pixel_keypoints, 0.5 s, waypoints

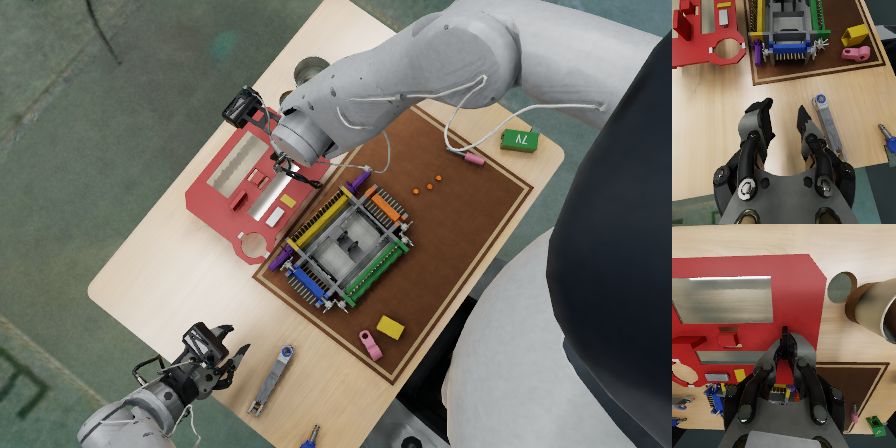R -96 -147 1073, -25 -2 97, 60 -79 14, 7. L -174 204 991, 58 -48 67, 71 69 -12, 30. Camera 1109, 0 -17 -98

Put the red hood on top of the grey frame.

R469353426451392431452376431 L349742500412691500390657500
